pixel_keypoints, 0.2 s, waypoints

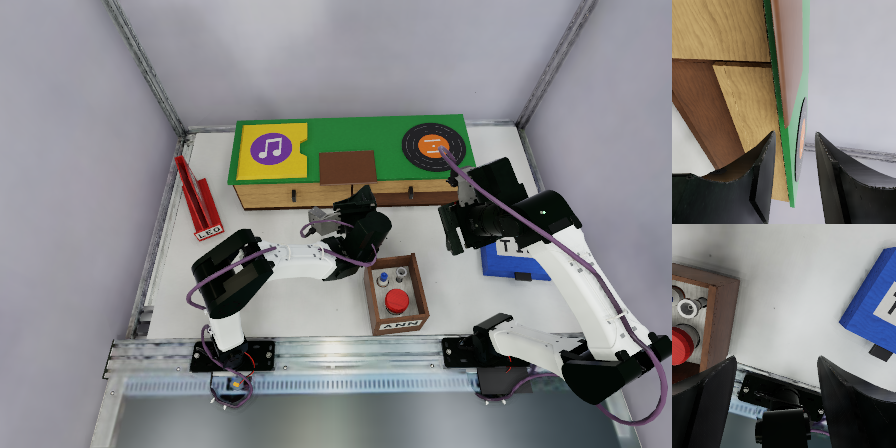R 272 31 805, -15 4 99, 94 -32 16, 65. L 69 -75 934, -13 -76 63, 1 -64 -77, 31. Camera 956, -2 -50 -87

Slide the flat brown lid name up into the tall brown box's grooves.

R657522500609530501641513499 L542515523528449514528466510
